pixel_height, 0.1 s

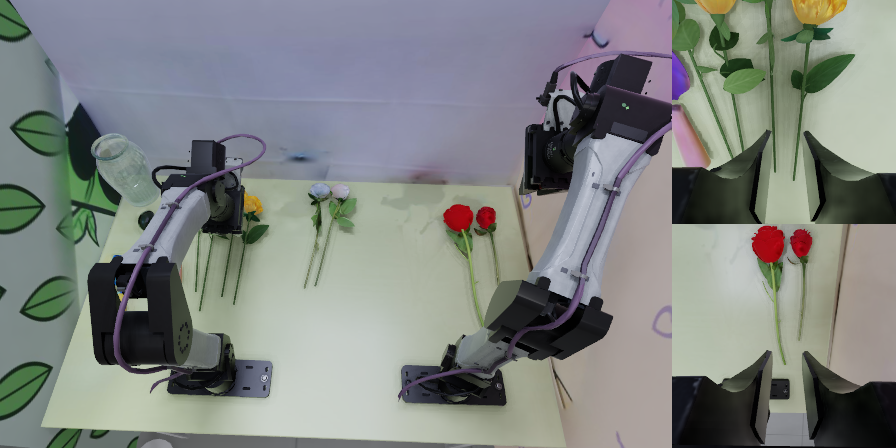R 336 568 417, 1 88 47, 100 1 -4, 26. L -226 778 454, 1 91 41, 100 1 -4, 26. Camera 870, 0 86 52, 100 0 0

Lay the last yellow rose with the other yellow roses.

R532187302500500500499 L209220167508500500501
